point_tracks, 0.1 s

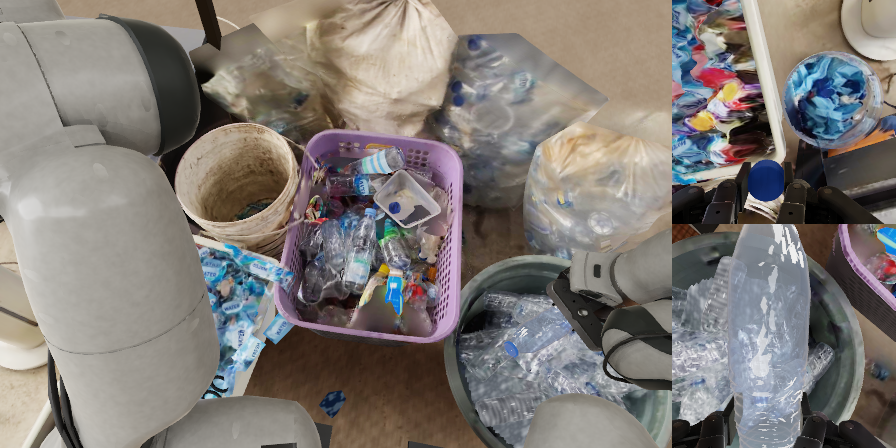R 440 171 877, -4 41 91, -49 -80 34, 51. L -485 -22 910, 14 46 88, -84 -42 35, 31. Camera 1287, 0 -45 -89
0: (604.1, 297.0, 0.768)
1: (580.5, 330.6, 0.865)
2: (556.0, 298.2, 0.889)
10: (48.1, 179.8, 0.805)
11: (81.3, 207.5, 0.919)
12: (98.4, 218.3, 0.901)

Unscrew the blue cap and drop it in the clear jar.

0: (641.4, 312.6, 0.768)
1: (613.5, 329.7, 0.875)
2: (600.5, 317.1, 0.885)
10: (42.7, 190.2, 0.872)
11: (72.8, 217.5, 0.981)
12: (79.6, 221.7, 0.976)
